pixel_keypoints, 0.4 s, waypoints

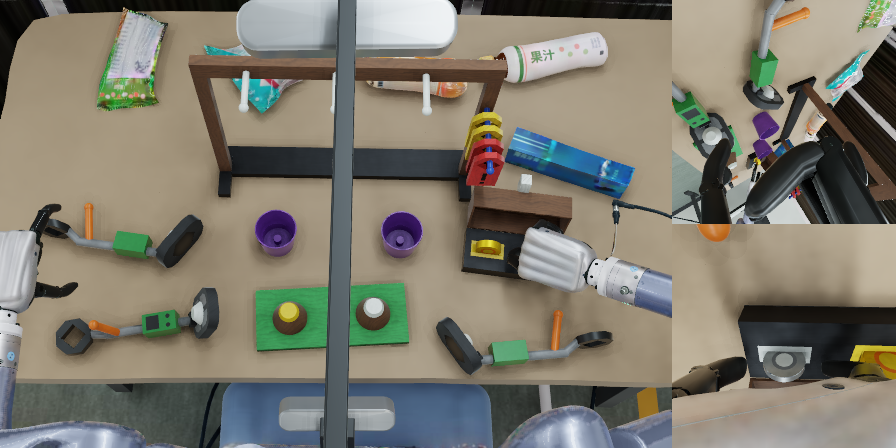R 323 47 1315, 8 2 100, -99 -12 9, 59, tips -14 82 141, -25 127 153, -27 73 96, -43 81 86, -57 79 69. L -384 36 1171, 64 -23 73, -15 -97 -18, 99, tips 29 60 145, 40 150 147, 37 72 86, 53 78 76, 67 77 62. Camera 1278, 0 -38 -93

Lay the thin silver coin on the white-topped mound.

R715548504713548505691544503t502509490i500486497
